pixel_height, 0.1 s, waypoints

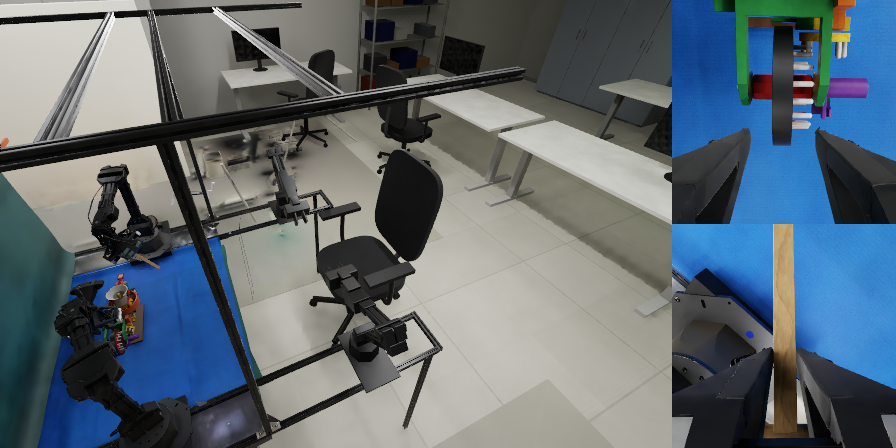R -849 969 991, 5 93 37, -42 36 -84, 11. L -780 982 635, -10 96 24, 92 0 39, 34. Camera 1182, 0 63 77, 100 0 0

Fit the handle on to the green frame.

R122250243492532517489 L105330200500500501501
